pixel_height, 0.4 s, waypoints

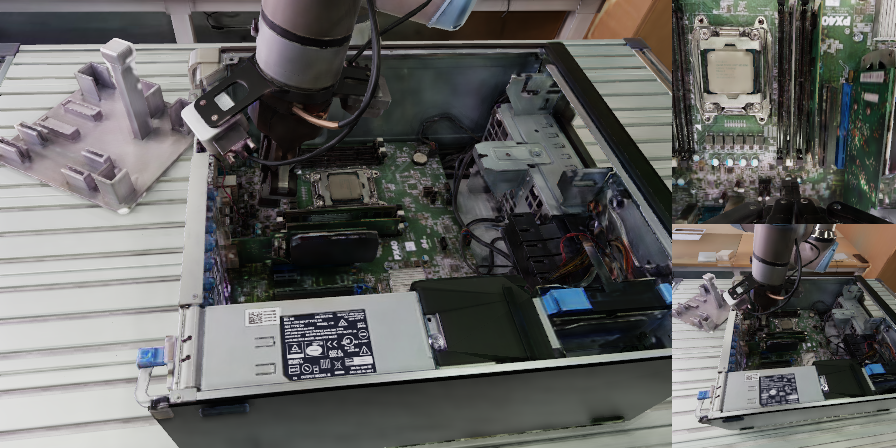R -49 419 373, -19 98 -3, 13 -1 -99, 0. Camera 499, 5 78 63, 100 -7 0

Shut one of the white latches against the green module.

R263201073500500502501
